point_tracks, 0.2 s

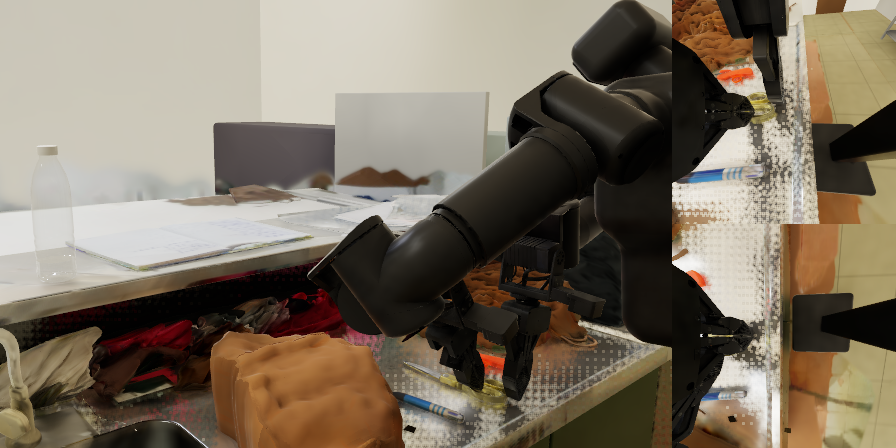R 317 296 1109, -12 99 10, -74 -2 -68, 0. L 250 285 1126, 37 78 50, -64 61 -47, 0. Camera 520, 1 -98 -19
0: (524.6, 325.3, 1.097)
1: (517.6, 390.1, 1.116)
2: (511.5, 391.9, 1.103)
10: (456.0, 336.2, 1.066)
11: (471.5, 386.3, 1.122)
12: (477.5, 378.2, 1.131)

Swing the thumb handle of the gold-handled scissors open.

0: (524.6, 327.2, 1.097)
1: (517.8, 392.0, 1.115)
2: (511.6, 393.9, 1.102)
10: (456.1, 341.5, 1.063)
11: (471.3, 392.7, 1.116)
12: (477.4, 384.7, 1.125)
